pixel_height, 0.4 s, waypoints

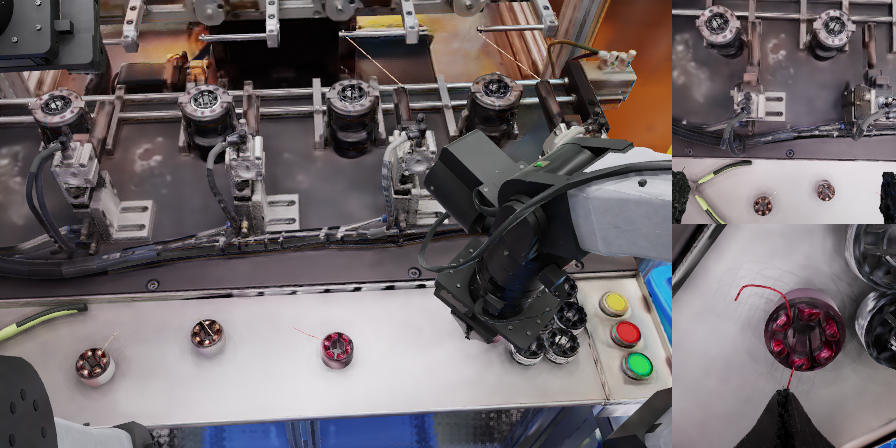R 145 583 296, -7 100 7, 73 9 -68, 2. L -230 302 380, -2 87 50, 100 -2 6, 94. Camera 622, 0 80 60, 100 0 0

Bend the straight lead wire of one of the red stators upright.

R470328044499500504498 L035062320
